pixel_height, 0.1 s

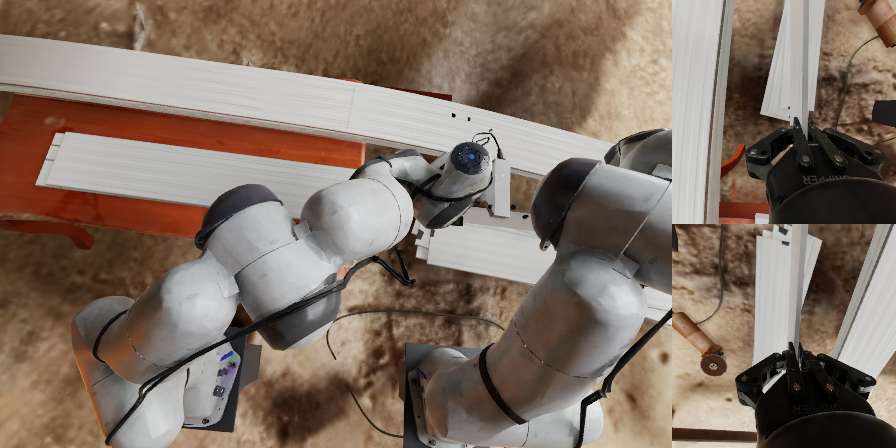R 657 921 275, -10 99 9, 12 -8 99, 9. L 325 922 314, 24 97 5, -12 8 -99, 9. Camera 948, 0 96 28, 100 0 0

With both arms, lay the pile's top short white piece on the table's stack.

R592215093501500499492 L456201088500500499491
